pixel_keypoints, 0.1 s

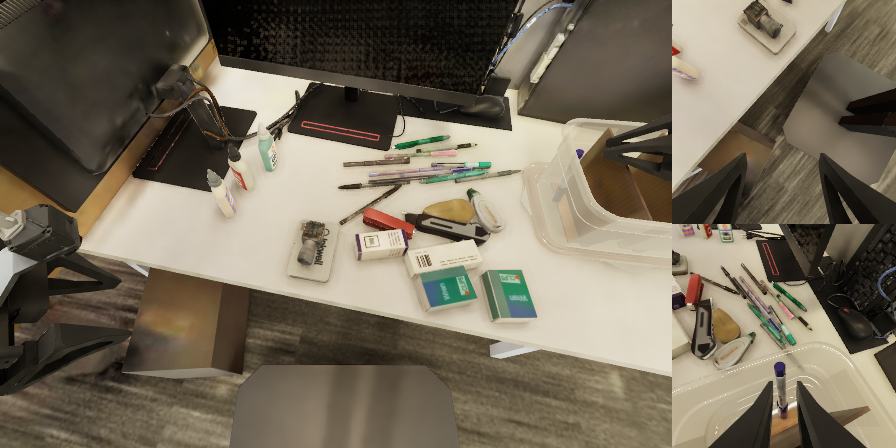R 395 -107 421, -68 -13 72, 50 -81 32, 18. L -218 82 288, 43 23 88, 49 75 -44, 56. Base. Camera 461, 0 -50 -87

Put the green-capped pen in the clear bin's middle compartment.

R892376496776397498781371495 L104632501283685497270575504
